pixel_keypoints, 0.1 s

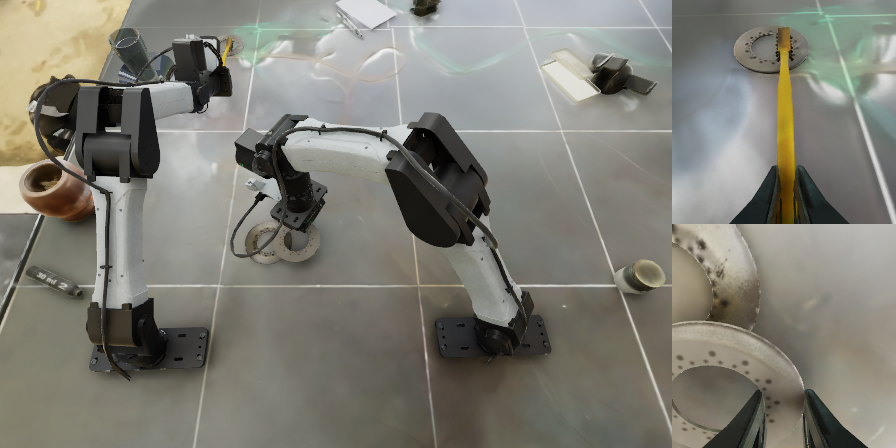R -64 -1 750, 5 49 87, 52 -76 39, 24. L -305 -385 949, 2 -51 86, 100 1 -2, 11. Camera 708, 0 -46 -89

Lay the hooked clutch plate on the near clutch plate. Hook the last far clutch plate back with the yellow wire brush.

R452444467453503476463482473 L364279486384265484374264484
